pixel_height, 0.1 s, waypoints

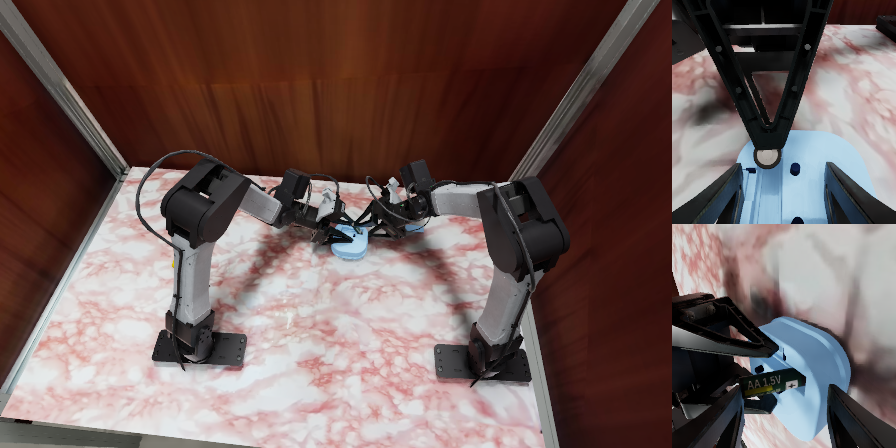R 75 790 498, -76 65 5, 64 76 -8, 54. L 33 799 495, 92 36 -13, -13 -4 -99, 51. Camera 849, 0 84 54, 100 0 0

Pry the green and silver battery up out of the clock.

R365227059500499501498 L352227057501502497501
